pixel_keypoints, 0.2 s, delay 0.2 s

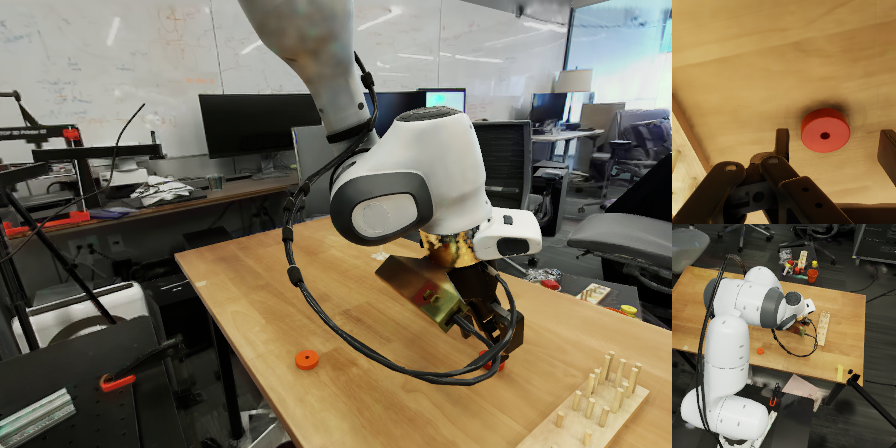R 216 175 485, 34 86 39, -37 -26 89, 55. Camera 367, -5 -95 -30

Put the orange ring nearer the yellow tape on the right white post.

R638602524675719521633671525
